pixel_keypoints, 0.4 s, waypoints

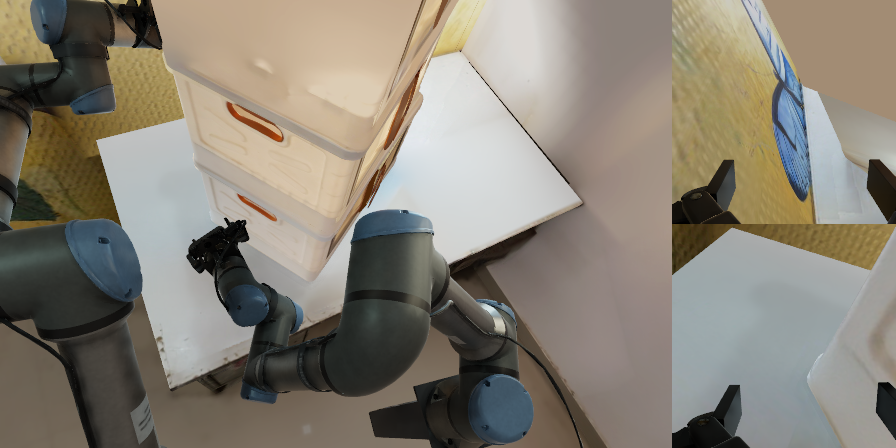R -312 17 1004, -47 -48 74, 81 -58 14, 87. L -288 -428 896, 66 -27 70, 33 94 6, 88. Camera 1002, 14 -46 -88

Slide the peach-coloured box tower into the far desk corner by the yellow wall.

R392534508360516509399478509 L320209500380249500364180500
